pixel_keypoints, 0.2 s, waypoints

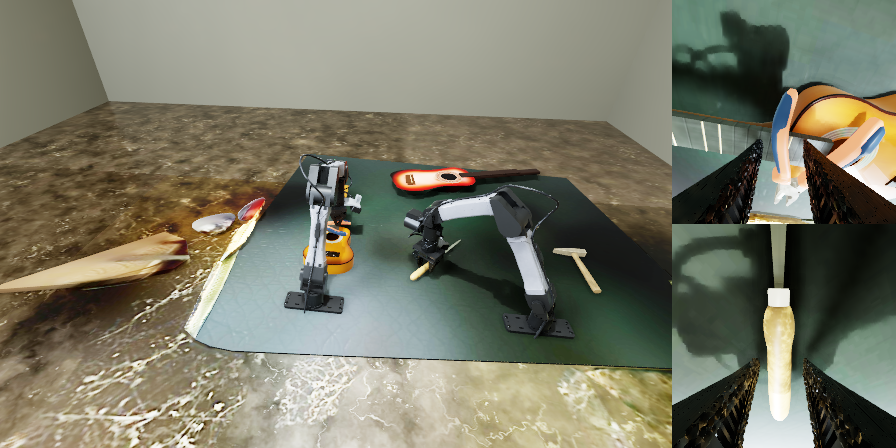R 338 162 1329, 1 82 57, 68 40 -61, 49. L 6 -13 1483, 0 82 57, 9 57 -82, 44. Camera 914, 0 -82 -57

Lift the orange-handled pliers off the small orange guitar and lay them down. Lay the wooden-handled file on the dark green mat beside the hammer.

R593526500583558498596569503 L501459500502502501501489501
